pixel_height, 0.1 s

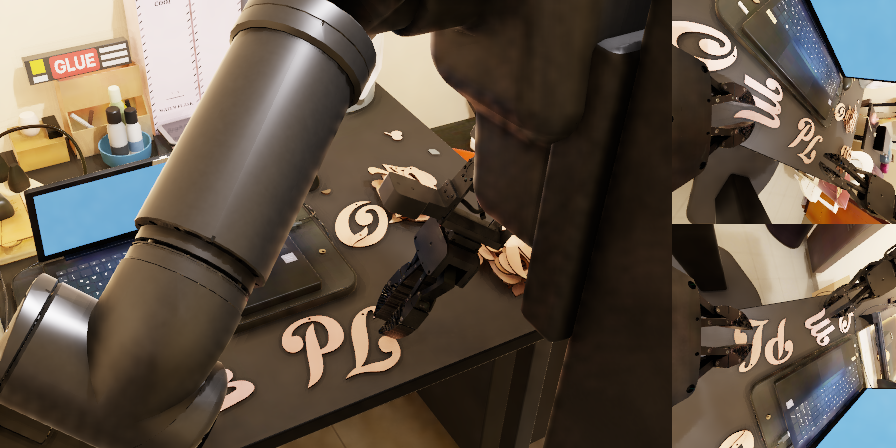R 70 784 811, -53 84 -8, -16 -1 99, 26. L -184 805 676, 34 74 58, 86 0 -50, 31. Camera 838, 0 61 79, 100 0 0

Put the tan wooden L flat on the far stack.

R387335045499496499502 L186410033500500500499
